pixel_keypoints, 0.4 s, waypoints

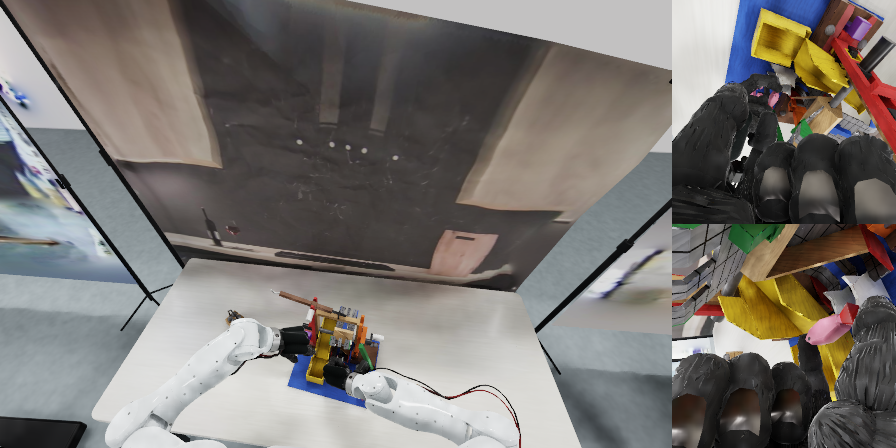R 7 504 1151, 15 12 98, 97 16 -17, 39, tips -13 -113 187, -11 -167 184, -4 -125 121, 9 -127 111, 20 -126 101. L -114 431 1023, 16 91 39, 75 -37 55, 20, tips 4 125 184, -1 163 183, 1 125 124, 13 124 111, 23 124 101. Camera 1274, 1 -71 -71

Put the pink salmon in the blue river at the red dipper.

R498718517500702512505704518t500500500i500500500l500500500 L457656501471692503459705498t501500500i500499500m500500500l500500500
